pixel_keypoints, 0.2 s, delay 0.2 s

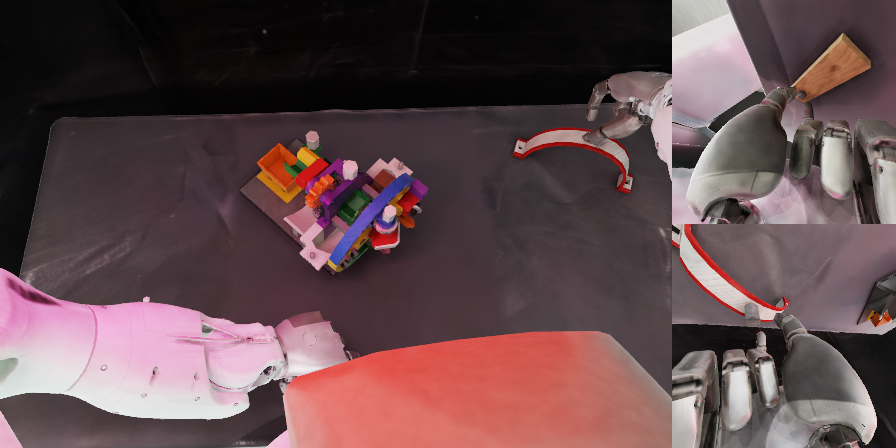R 426 -162 791, -10 33 94, -37 86 -34, 30, tips -48 -75 199, -45 -114 199, -25 -78 97, -5 -81 91, 14 -87 81. L 0 240 740, 22 55 81, 68 -68 27, 21, tips -45 79 195, -44 108 194, -27 76 99, -5 79 94, 13 84 84. Camera 803, 0 -37 -93

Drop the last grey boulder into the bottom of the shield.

R804290500756340499751372501i500500500m500500500 L481692506510713506490746505t500500500i500500500m500500500
